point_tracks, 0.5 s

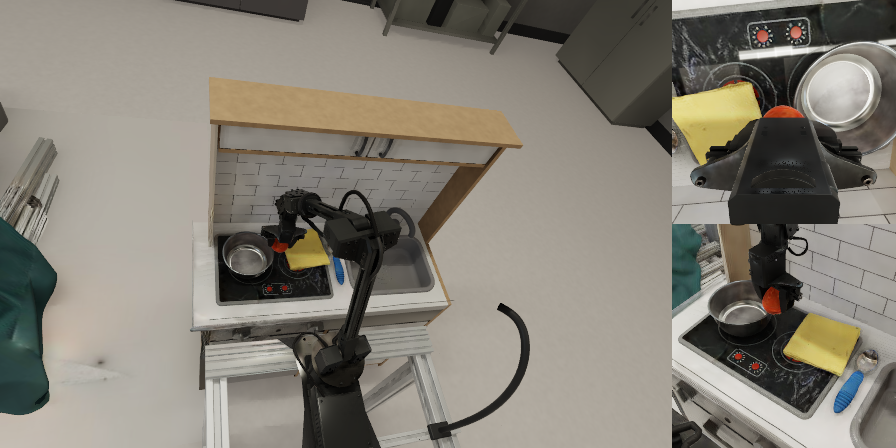R -129 42 924, -29 59 76, -95 -9 -29, 39. Camera 854, 27 -58 -77
0: (290.7, 210.4, 0.833)
1: (292.8, 242.9, 0.933)
2: (267.7, 241.0, 0.916)

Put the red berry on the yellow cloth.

0: (321.3, 203.4, 0.872)
1: (312.3, 234.5, 0.967)
2: (304.2, 233.2, 0.962)
